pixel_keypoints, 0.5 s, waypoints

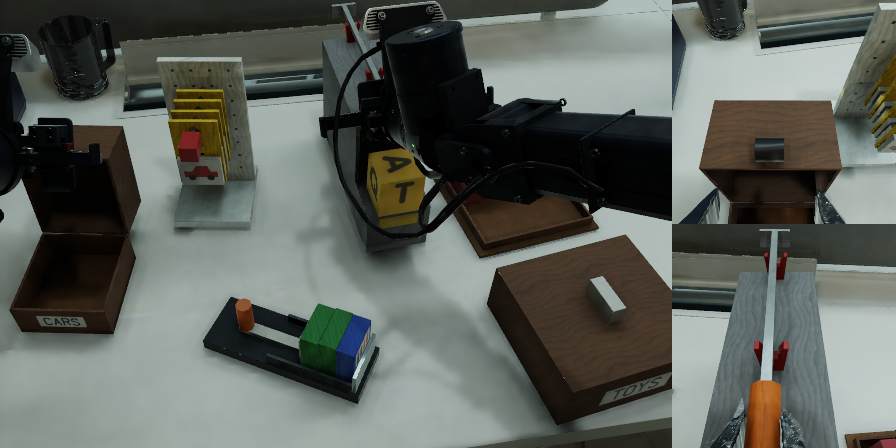R 53 -131 718, -21 -35 91, 97 -16 16, 15. L -276 -69 636, 3 -20 98, 100 2 -3, 45. Camera 602, 0 -68 -73

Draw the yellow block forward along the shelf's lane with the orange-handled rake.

R589356505518326500585311509 L137412500238390500170388500
